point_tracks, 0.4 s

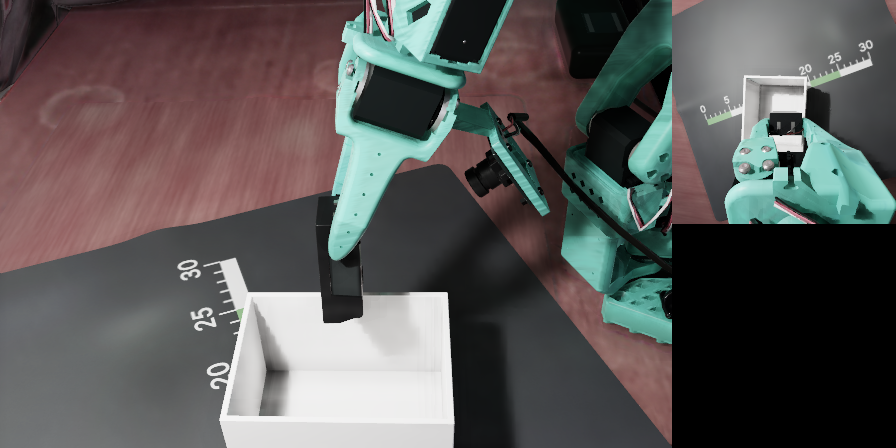R 4 -3 390, -32 82 48, 3 -50 86, 28. Camera 370, -7 -78 -62
0: (440.6, -28.6, 0.332)
1: (342.6, 244.1, 0.369)
2: (344.7, 193.8, 0.411)

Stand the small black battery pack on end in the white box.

0: (445.0, -6.4, 0.310)
1: (387.5, 276.9, 0.360)
2: (356.2, 238.5, 0.381)
